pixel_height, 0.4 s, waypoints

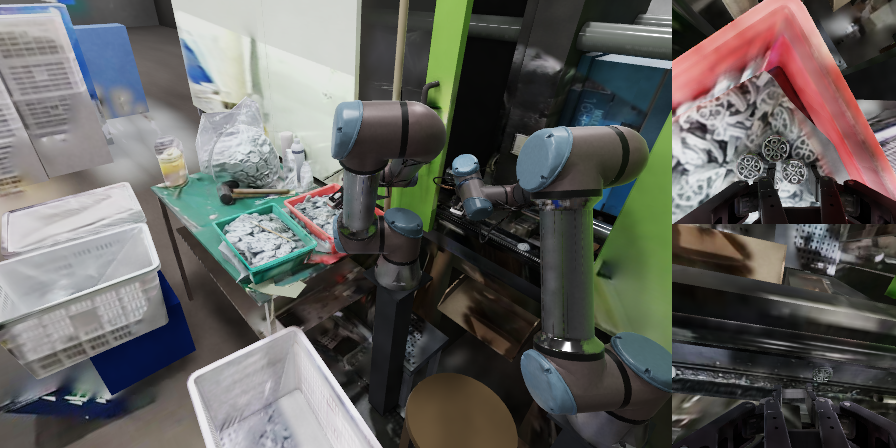R 493 724 1138, 35 84 41, -76 0 65, 29. L 39 776 1135, -11 99 -1, 10 1 -99, 38. Camera 823, 0 56 83, 100 0 0

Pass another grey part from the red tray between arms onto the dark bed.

R468219073500513500489 L346228044500500500480
